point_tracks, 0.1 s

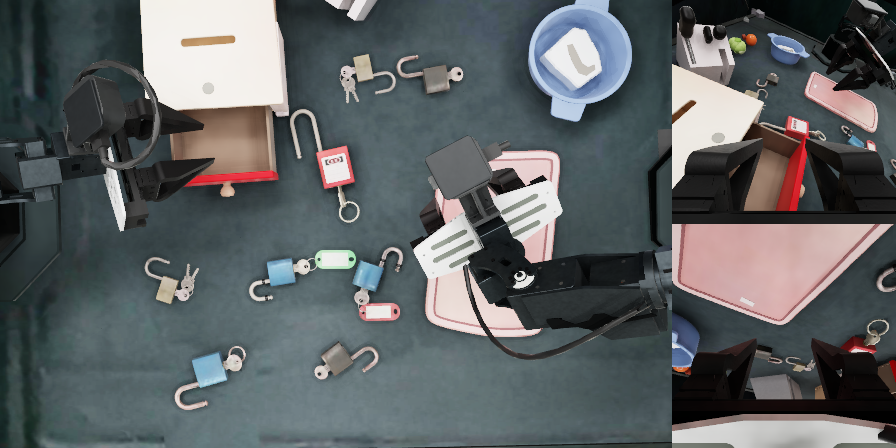R 140 -36 793, -14 -48 86, -88 46 11, 55. L -144 -83 741, 89 -18 42, 32 90 -29, 39. Camera 869, 0 2 -100
0: (498.1, 247.0, 0.690)
1: (492.0, 176.5, 0.789)
2: (431.3, 207.7, 0.797)
10: (78.2, 161.1, 0.691)
11: (205.6, 169.1, 0.732)
12: (190.5, 119.8, 0.750)

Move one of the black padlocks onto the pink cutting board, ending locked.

0: (485.5, 193.7, 0.688)
1: (495.2, 157.9, 0.800)
2: (428.6, 159.2, 0.798)
10: (101.0, 156.6, 0.650)
11: (232.6, 158.0, 0.699)
12: (209.7, 117.0, 0.724)
